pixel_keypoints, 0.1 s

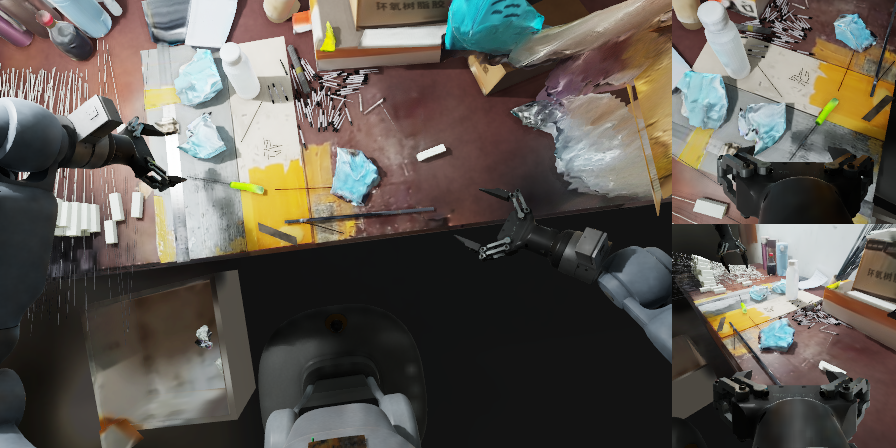R 255 -23 802, -72 -36 59, 50 -86 8, 103. L -320 -132 816, 32 -5 95, 47 88 -11, 103. Camera 1646, 1 -10 -100

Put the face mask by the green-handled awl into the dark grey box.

R689517500613524500644441500 L294365506355415509324336504
